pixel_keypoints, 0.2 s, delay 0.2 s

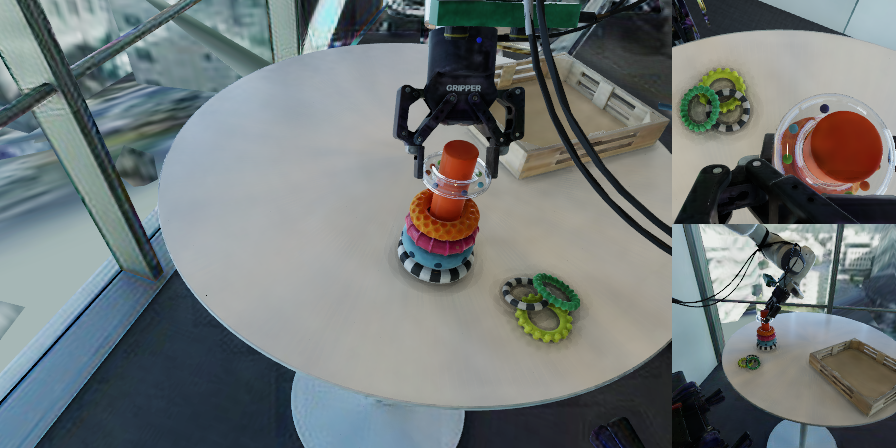R 141 -55 533, -1 98 17, -100 0 -5, 83. Camera 500, 0 -69 -72

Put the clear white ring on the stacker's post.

R622296524643448529591450533
